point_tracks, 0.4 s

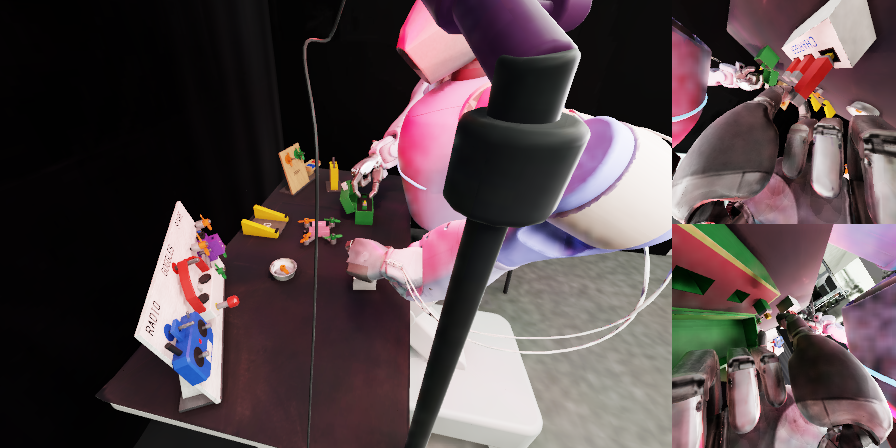R 104 -103 1054, -6 99 -12, 100 7 7, 30, tips -52 -69 199, -48 -106 199, -28 -75 101, -8 -76 93, 11 -84 84. L 70 74 766, 1 13 99, -100 2 1, 14, tips -44 84 192, -44 106 191, -28 79 96, -7 80 91, 13 87 82. Camera 597, 0 -83 -55
0: (366.4, 163.2, 1.068)
1: (358.0, 194.9, 1.052)
2: (371.6, 195.9, 1.055)
3: (-0.052, -0.069, 0.199)
4: (-0.048, -0.106, 0.199)
5: (-0.028, -0.075, 0.101)
6: (-0.008, -0.076, 0.093)
7: (0.011, -0.084, 0.084)
10: (367.0, 250.7, 0.647)
11: (356.2, 252.6, 0.766)
12: (369.3, 252.3, 0.766)
13: (-0.044, 0.084, 0.192)
14: (-0.044, 0.106, 0.191)
15: (-0.028, 0.079, 0.096)
16: (-0.007, 0.080, 0.091)
17: (0.013, 0.087, 0.082)

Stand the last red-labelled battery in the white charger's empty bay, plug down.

0: (366.4, 163.2, 1.068)
1: (357.6, 194.8, 1.052)
2: (371.9, 195.9, 1.056)
5: (-0.028, -0.074, 0.101)
10: (366.8, 253.4, 0.651)
11: (357.5, 254.8, 0.770)
12: (367.7, 254.6, 0.770)
